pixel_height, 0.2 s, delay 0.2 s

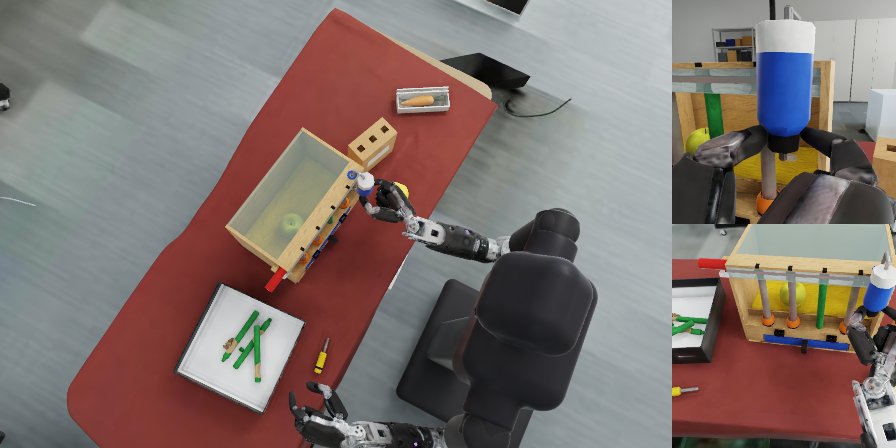R 72 1235 381, -94 -9 33, 33 1 94, 26, tips 19 13 141, 21 65 145, 4 36 87, -12 31 84, -31 30 83. L -76 1165 -92, -55 21 81, -79 -46 -42, 35, tips 14 16 141, 13 74 146, 15 37 84, 30 31 80, 47 27 75. Camera 1409, 0 97 23, 100 0 0

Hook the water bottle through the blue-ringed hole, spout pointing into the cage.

R364191175500500500475t500500500 L301391243499499500508t500501500
